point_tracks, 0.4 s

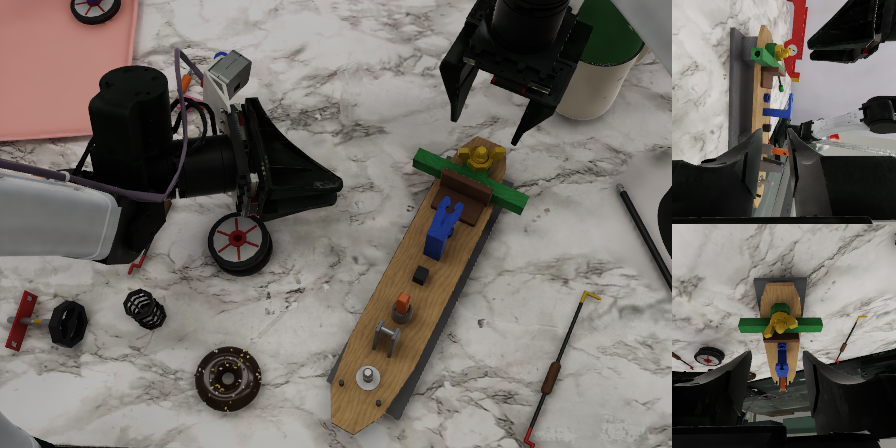R 153 -106 652, 5 41 91, 88 41 -24, 57. L -11 -42 664, 95 -15 27, 20 -38 -90, 25. Camera 697, -5 -41 -91
0: (515.7, 34.3, 0.543)
1: (455.6, 101.8, 0.661)
2: (528.7, 131.1, 0.643)
10: (205.3, 199.3, 0.631)
11: (329.8, 172.3, 0.644)
12: (321.3, 192.1, 0.685)

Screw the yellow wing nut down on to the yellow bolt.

0: (509.1, 47.0, 0.555)
1: (447.7, 125.8, 0.666)
2: (526.0, 125.2, 0.662)
10: (205.3, 199.1, 0.631)
11: (329.6, 172.4, 0.644)
12: (321.4, 191.8, 0.684)
